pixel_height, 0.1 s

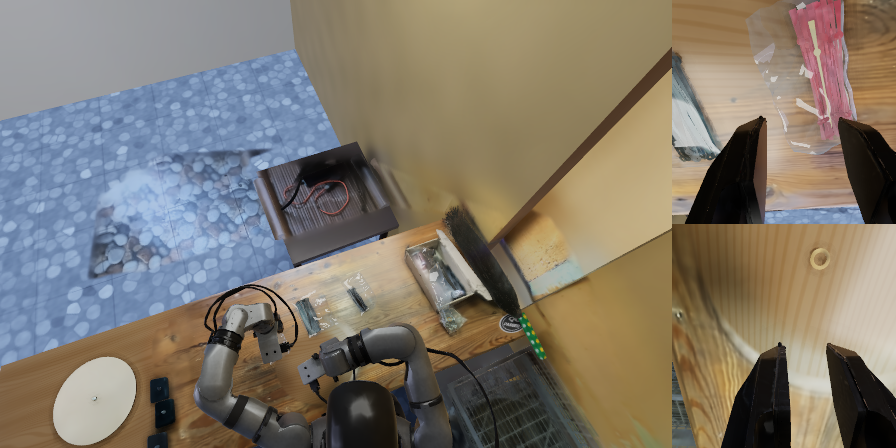R -8 982 111, 2 100 -1, -42 1 91, 21. L -182 967 191, -1 100 -1, -96 -1 -28, 40. Camera 1041, 0 88 48, 100 0 0

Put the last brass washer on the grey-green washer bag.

R322368040501488501499 L271332074500500500500
